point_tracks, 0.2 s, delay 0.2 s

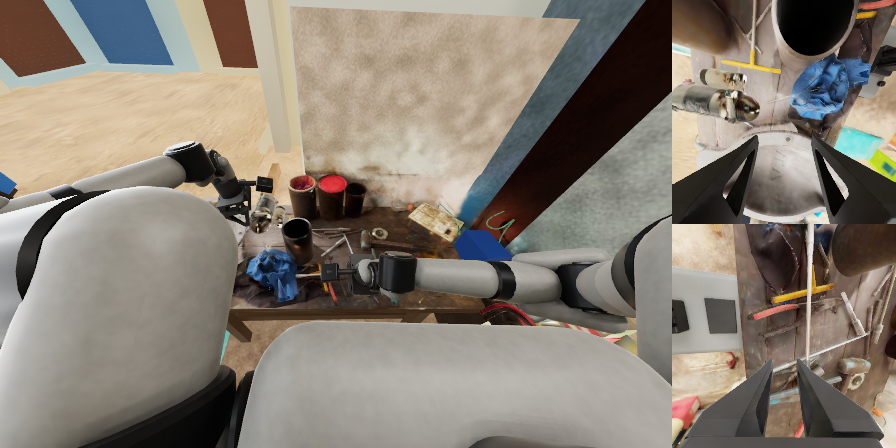R 51 164 581, -22 45 87, -4 -89 45, 28. L -265 -26 593, 11 66 75, 21 72 -66, 63. Base. Camera 614, 3 -69 -73
0: (368.5, 270.4, 0.477)
1: (354.2, 289.3, 0.570)
2: (352.9, 272.4, 0.592)
10: (225.7, 182.5, 0.504)
11: (245.5, 225.5, 0.566)
12: (247.8, 206.1, 0.621)
base: (0.000, 0.000, 0.000)

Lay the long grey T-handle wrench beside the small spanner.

0: (368.5, 270.4, 0.477)
1: (354.2, 289.3, 0.570)
2: (352.9, 272.4, 0.591)
10: (225.7, 182.6, 0.504)
11: (245.5, 225.4, 0.566)
12: (247.8, 206.1, 0.621)
base: (0.019, -0.003, 0.000)
